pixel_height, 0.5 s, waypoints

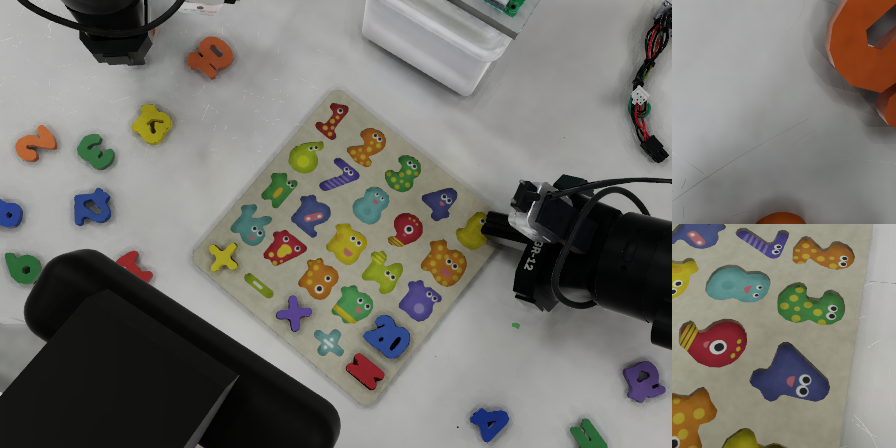R 158 807 143, -74 57 35, 42 0 91, 0. L -208 811 353, 1 100 -1, 5 -1 -100, 54. Camera 826, 0 98 18, 100 0 0

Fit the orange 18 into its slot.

R502230017499500499500 L130023016501500501474
